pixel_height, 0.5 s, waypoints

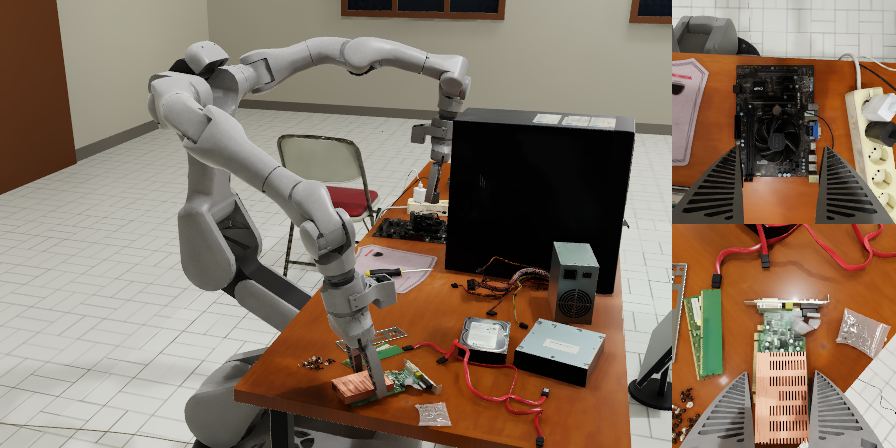R 65 780 1245, 23 97 12, 45 0 -89, 83. L 293 682 2141, -14 99 4, 29 1 96, 102. Camera 807, 0 34 94, 100 0 0

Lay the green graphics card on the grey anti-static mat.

R369380027500500500443 L431193125500500500501
